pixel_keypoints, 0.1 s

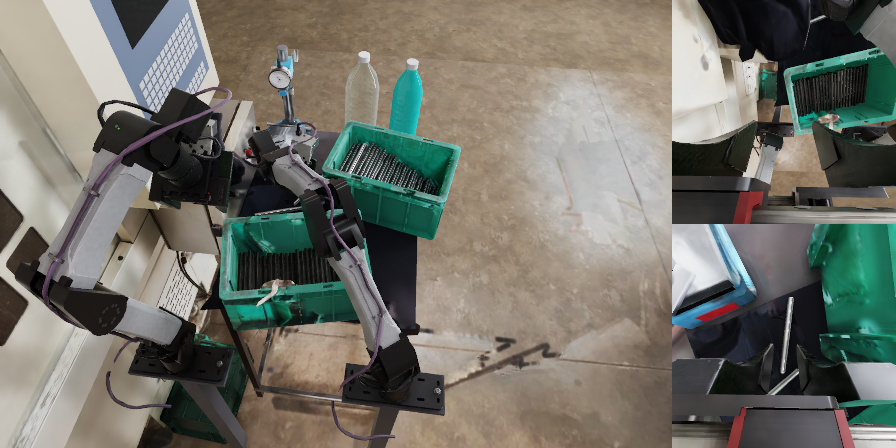R -89 -106 1248, 39 -10 92, 87 37 -32, 37. L -257 -39 862, 4 17 98, 99 9 -5, 87. Camera 956, 0 -62 -79

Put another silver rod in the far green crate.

R449451514459443514479454512 L342446500
